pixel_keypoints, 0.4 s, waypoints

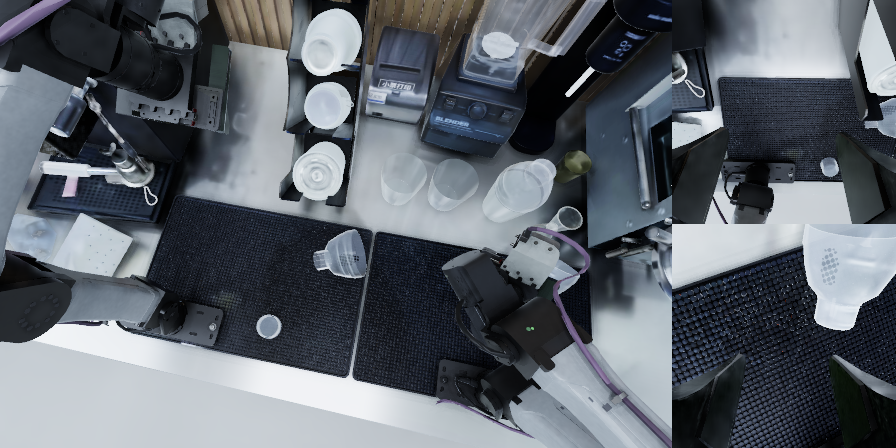R 300 122 650, 52 -26 81, 82 43 -38, 68. L -204 -152 516, 10 -13 99, 98 19 -7, 87. Camera 740, 0 -32 -95

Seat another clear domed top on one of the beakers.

R663668507657594498707641487 L307318500
